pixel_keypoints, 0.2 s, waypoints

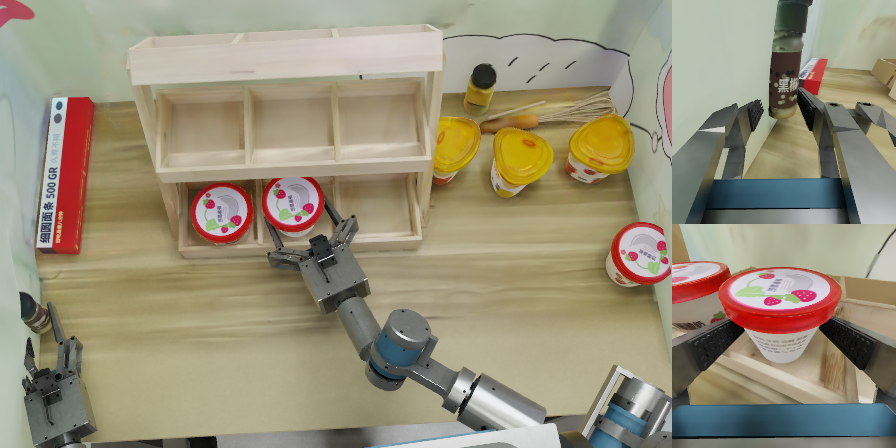R -70 -28 1311, -39 -65 65, 90 -40 15, 92. L -474 149 1246, -39 -75 53, 91 -38 13, 41. Camera 1277, 0 -32 -95

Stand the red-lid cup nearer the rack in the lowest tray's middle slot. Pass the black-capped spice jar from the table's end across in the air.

R495570483434517482498474484 L220736500220629500188650500
